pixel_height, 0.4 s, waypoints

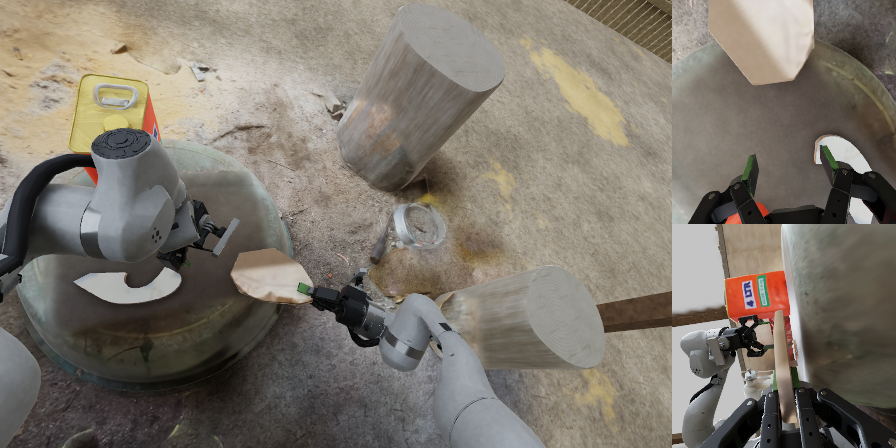R 165 763 192, -94 -1 34, -1 100 -2, 16. L -98 725 257, 20 98 -5, -26 0 -97, 79. Camera 1028, 29 85 44, 95 -32 0

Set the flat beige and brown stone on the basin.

R289284250501502500484 L203243303499508497499
